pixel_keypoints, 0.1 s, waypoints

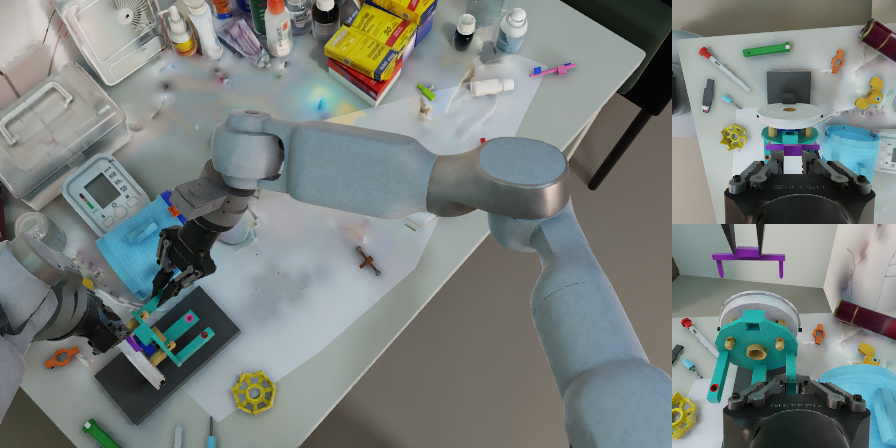R -261 110 1203, -52 70 49, -68 -68 25, 11. L -276 132 1054, 13 23 96, -68 -68 26, 22. Camera 1280, 0 -35 -94

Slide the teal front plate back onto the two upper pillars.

R357528500332629499313596501 L247636500281645497291661502
